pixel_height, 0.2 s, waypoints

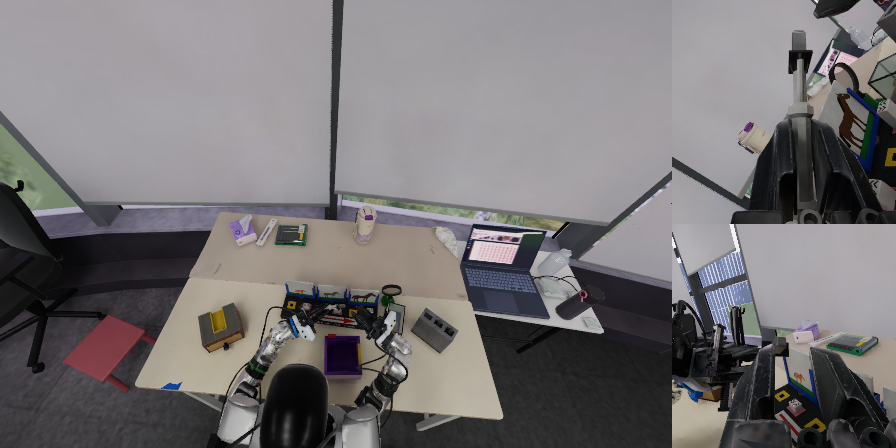R 88 786 355, -77 -21 61, 57 21 79, 22. L -4 822 382, 86 -14 49, 40 78 -49, 11. Camera 1019, 2 74 67, 100 -3 0

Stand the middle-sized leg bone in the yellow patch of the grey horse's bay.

R360309212501513475501 L326305181515503541489
